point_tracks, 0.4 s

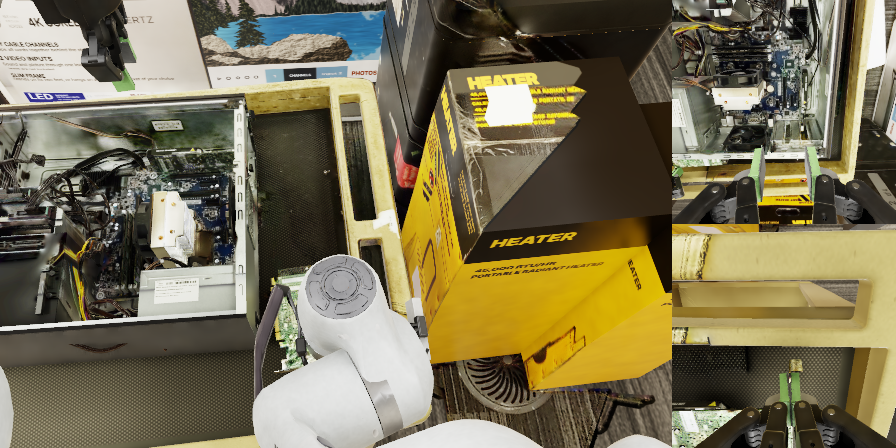R 6 202 883, 1 42 91, 15 90 -41, 3. L -272 -198 767, 0 45 89, -8 -89 45, 39. Camera 957, 0 -43 -90
0: (339.8, 342.0, 0.774)
1: (339.1, 353.8, 0.888)
2: (341.5, 369.2, 0.878)
10: (88.7, -5.3, 0.660)
11: (124.8, 51.2, 0.781)
12: (121.2, 87.1, 0.754)

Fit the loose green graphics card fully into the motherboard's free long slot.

0: (346.7, 330.6, 0.695)
1: (348.1, 342.1, 0.810)
2: (351.0, 357.0, 0.802)
10: (88.7, -5.3, 0.660)
11: (124.8, 51.3, 0.781)
12: (121.2, 87.2, 0.754)
